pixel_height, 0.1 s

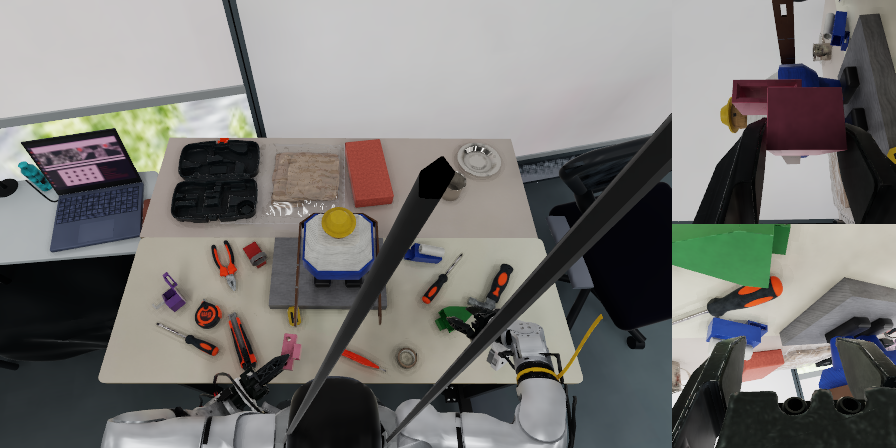R 285 866 251, -45 73 51, -86 -20 -48, 55. L -104 838 149, 78 -2 62, -5 99 10, 32. Camera 981, 0 87 49, 100 0 0

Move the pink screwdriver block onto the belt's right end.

R448317136493486496499 L288364148511510505468
